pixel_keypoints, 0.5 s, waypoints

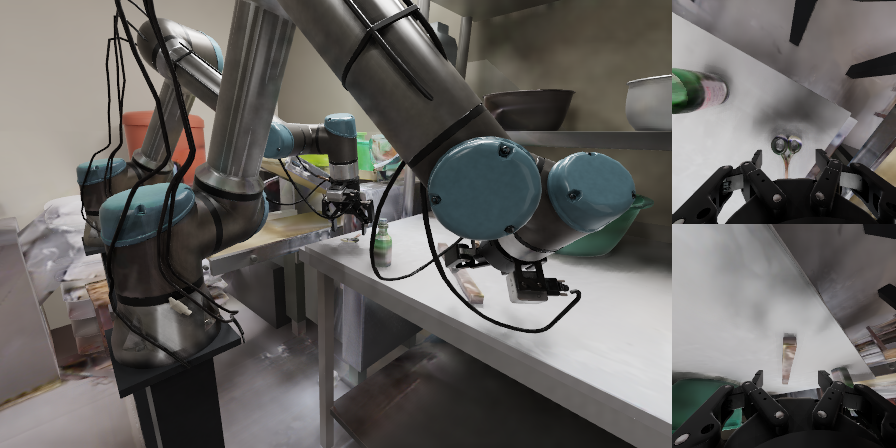R 272 86 592, 5 40 92, -100 -3 6, 87. L 39 22 890, 9 86 51, -93 -11 36, 85. Camera 378, 0 -96 -29

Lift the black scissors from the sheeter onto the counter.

R669537500669568500612565500 L510446493496500496533507492
